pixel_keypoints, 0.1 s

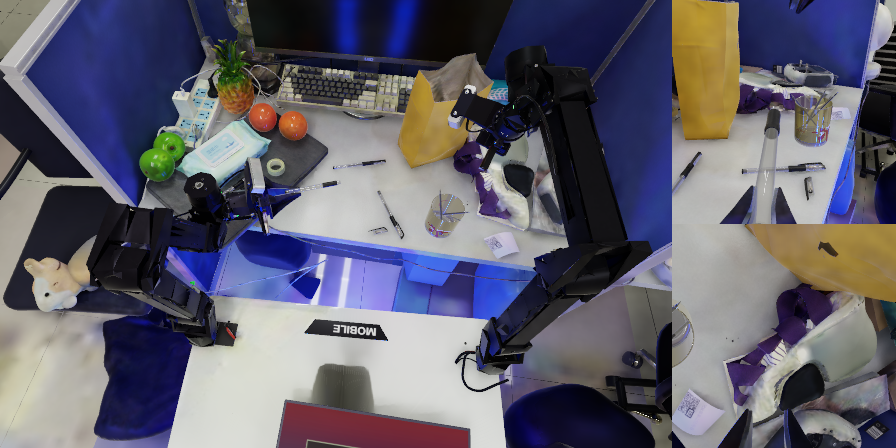R 309 -170 803, 0 6 100, 47 -88 5, 15. L -89 -67 848, 97 -21 12, 24 85 -47, 8. Camera 894, 1 -47 -88

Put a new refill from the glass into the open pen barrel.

R672365529644414520653389525 L403470500460459502457447498
